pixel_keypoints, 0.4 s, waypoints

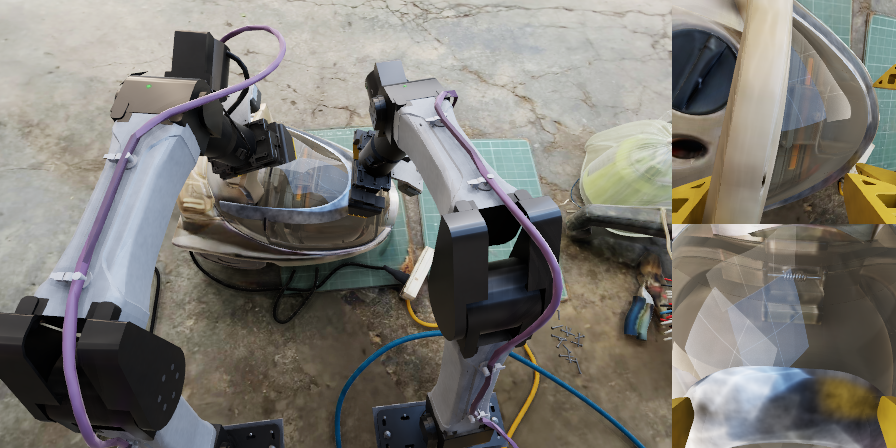R 41 -77 688, -30 31 90, -8 93 -35, 92. L -110 -104 599, 31 4 95, 94 -20 -29, 57. Camera 823, 0 -37 -93

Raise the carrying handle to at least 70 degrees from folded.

R550396508525402509521486504 L385371459452388465412406467
